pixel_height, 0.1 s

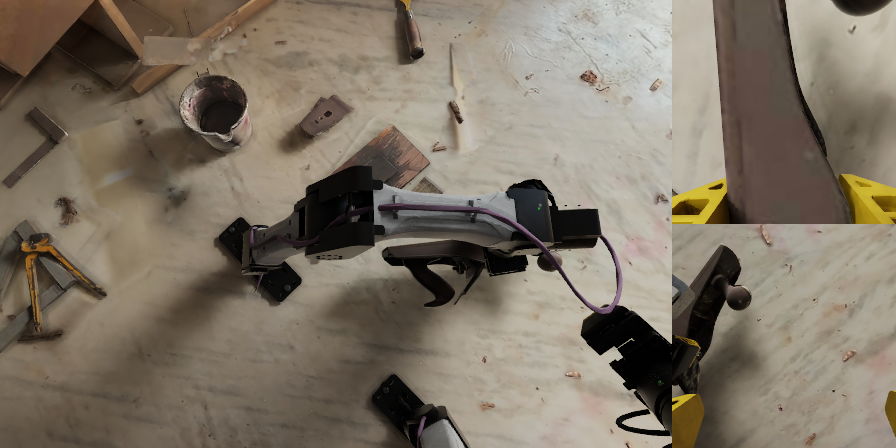R 390 517 -48, 34 87 35, 70 1 -71, 94. L 302 707 118, 25 97 2, 14 -2 -99, 49. Camera 820, 0 97 23, 100 0 0

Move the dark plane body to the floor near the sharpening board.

R637350304 L492253081504499502458
